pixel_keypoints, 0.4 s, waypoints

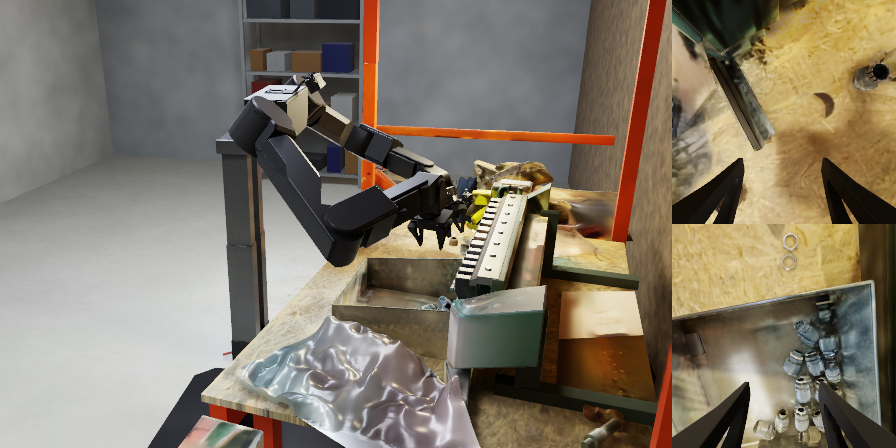R 244 50 1645, 11 85 51, 86 17 -47, 52. L 378 24 2030, 32 95 -2, -75 24 -62, 60. Base. Camera 797, 0 -94 -34

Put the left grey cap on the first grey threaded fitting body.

R592468500581525500607533500 L601455530612510533619497545
